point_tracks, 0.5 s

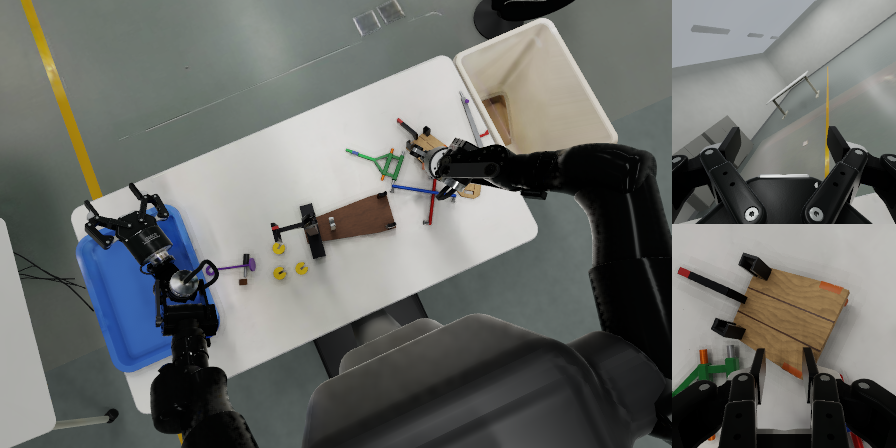R 247 -175 889, 4 -28 96, 90 44 9, 31. L -483 -67 711, -60 -80 -4, 57 -46 68, 88. Camera 926, 0 -12 -99
0: (440.7, 162.9, 0.774)
1: (420.7, 153.9, 0.887)
2: (437.3, 162.5, 0.892)
10: (143.6, 237.4, 0.715)
11: (133.6, 182.7, 0.747)
12: (80.7, 203.0, 0.674)

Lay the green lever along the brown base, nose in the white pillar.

0: (424.7, 167.8, 0.770)
1: (404.9, 162.2, 0.885)
2: (422.5, 169.4, 0.888)
